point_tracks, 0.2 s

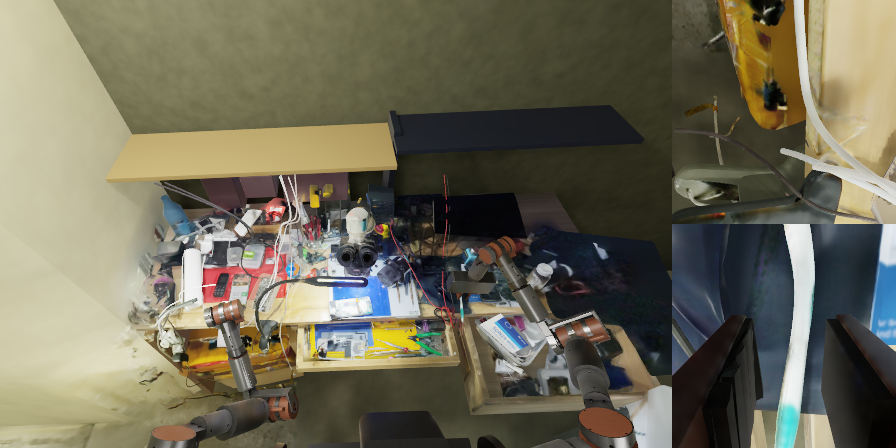R 478 269 1277, 3 61 79, 100 3 -6, 20. L -352 378 1226, 2 39 92, -1 -92 39, 72. Camera 1226, -3 -64 -77
0: (471.7, 280.1, 1.181)
1: (457.1, 294.9, 1.278)
2: (467.8, 295.4, 1.275)
10: (228.5, 324.1, 1.115)
11: (240.2, 315.2, 1.244)
12: (237.7, 341.6, 1.207)

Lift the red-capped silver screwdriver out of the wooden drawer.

0: (473.8, 281.3, 1.168)
1: (458.5, 294.9, 1.267)
2: (469.1, 294.7, 1.267)
10: (228.4, 324.1, 1.115)
11: (240.2, 315.2, 1.244)
12: (237.7, 341.6, 1.207)
